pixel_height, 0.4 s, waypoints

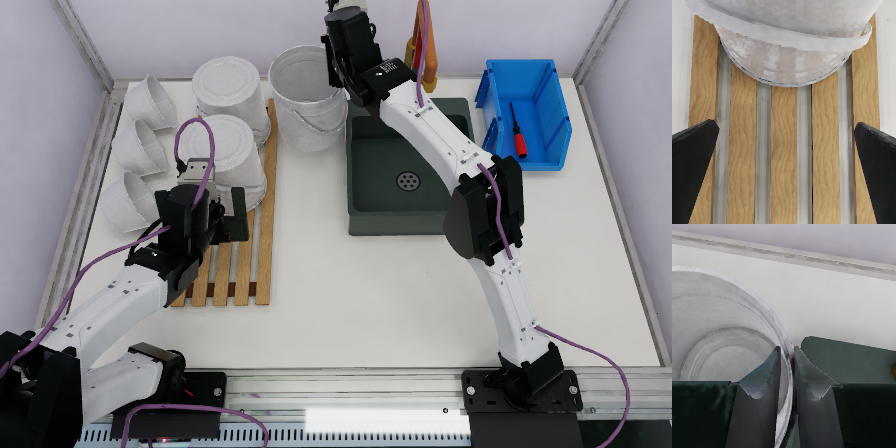R -1 709 738, -18 43 88, 98 1 19, 8. L -236 836 480, 0 51 86, 100 0 0, 87. Camera 943, -1 88 48, 100 1 0

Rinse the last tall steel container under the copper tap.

R339067226499499500492 L217215107500500500499
